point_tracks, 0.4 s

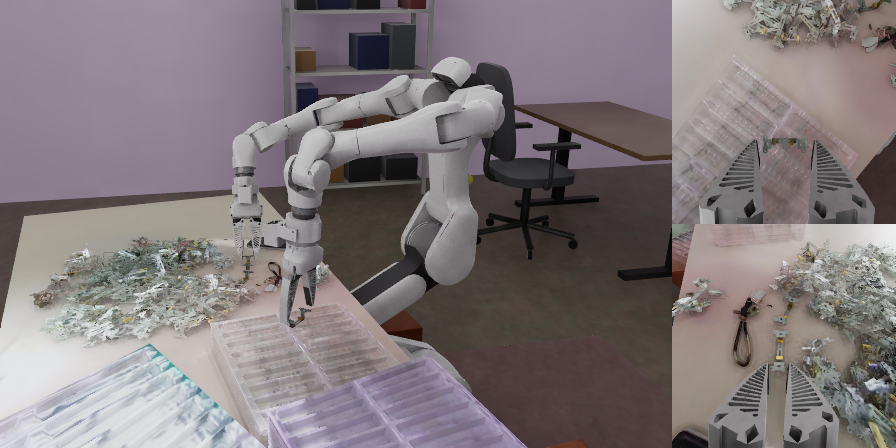R -269 94 2066, 6 99 -10, -99 4 -11, 33. L -90 200 1572, -7 92 38, 51 -29 81, 95. Camera 827, 0 -94 -34
0: (246.6, 215.8, 2.078)
1: (256.8, 254.2, 2.069)
2: (239.5, 255.1, 2.063)
10: (300.4, 263.3, 1.526)
11: (310.9, 300.1, 1.618)
12: (283.4, 319.7, 1.525)

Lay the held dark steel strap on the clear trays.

0: (251.2, 199.0, 2.022)
1: (261.2, 238.3, 2.013)
2: (246.9, 239.3, 2.007)
10: (300.2, 241.9, 1.554)
11: (305.5, 279.4, 1.638)
12: (283.5, 290.6, 1.584)
